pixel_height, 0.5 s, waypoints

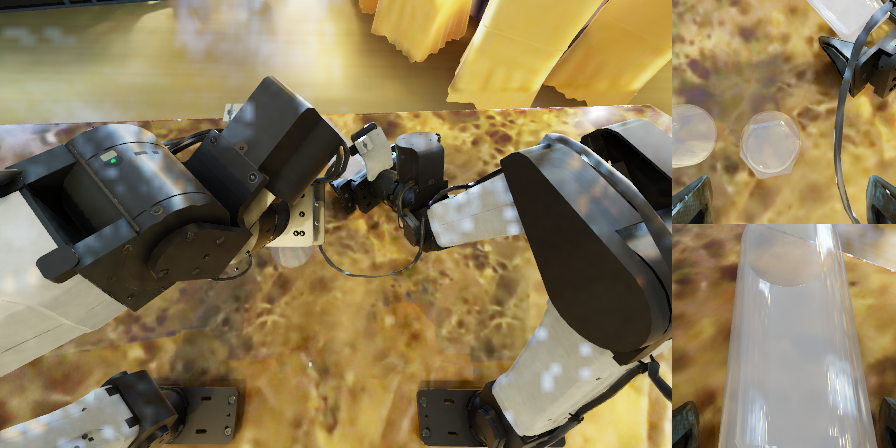R 33 520 340, -56 51 65, 76 2 64, 89. L -67 364 180, 6 87 49, 100 -5 -3, 75. Camera 544, 1 92 40, 100 -1 0

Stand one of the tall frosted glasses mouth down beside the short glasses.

R350164030504501500499 L272213180499498504501
